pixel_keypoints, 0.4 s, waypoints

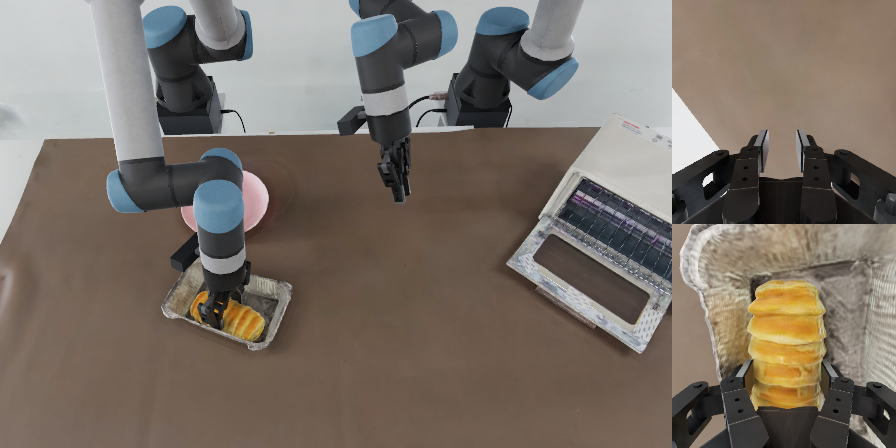R -213 171 937, -11 72 69, 42 -59 69, 56. L 122 -64 896, 22 87 45, 37 -50 79, 26. Camera 905, 1 -57 -82

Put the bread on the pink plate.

R387545464379630467402589469 L554358500568442497561457502
